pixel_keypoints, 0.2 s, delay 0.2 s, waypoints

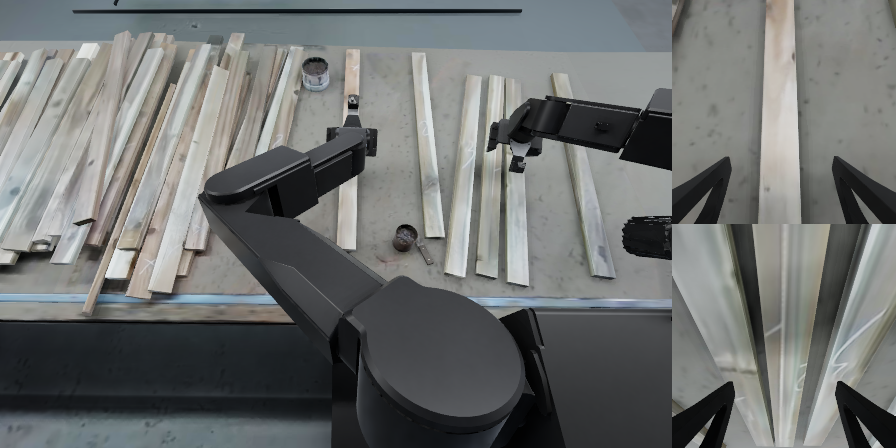R 453 -198 850, 6 24 97, -97 -20 11, 76. L 42 -220 849, 4 -24 97, 100 4 -3, 80. Camera 752, -1 -45 -89

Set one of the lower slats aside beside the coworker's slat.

R687362521682402518649392518 L517378500536379501496378500
